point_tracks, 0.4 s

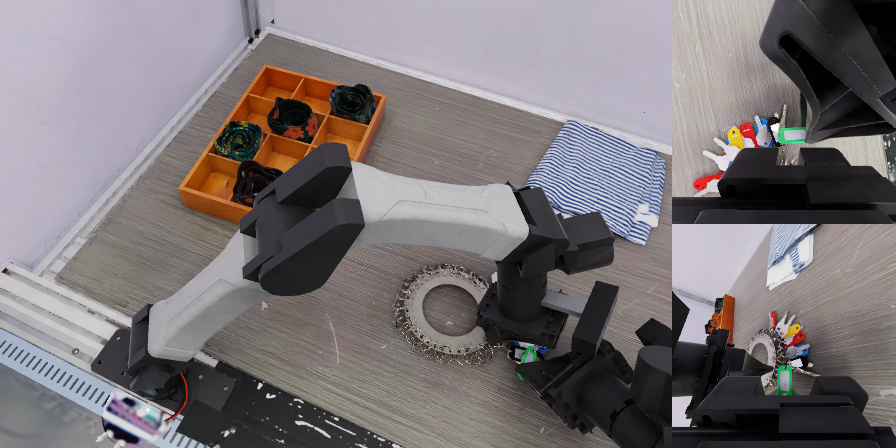R 254 202 686, -21 -28 94, 62 70 35, 18. L 221 159 733, 23 75 62, -57 62 -54, 2. Camera 719, 1 -57 -82
0: (587.1, 435.8, 0.573)
1: (520.0, 367.2, 0.679)
2: (534.0, 384.3, 0.692)
10: (487.6, 278.1, 0.658)
11: (488.3, 341.3, 0.727)
12: (494.4, 330.1, 0.739)

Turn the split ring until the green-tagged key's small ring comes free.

0: (586.0, 439.0, 0.572)
1: (519.0, 375.9, 0.681)
2: (526.4, 384.8, 0.688)
10: (493.5, 278.2, 0.656)
11: (497.9, 341.0, 0.724)
12: (503.6, 330.4, 0.734)
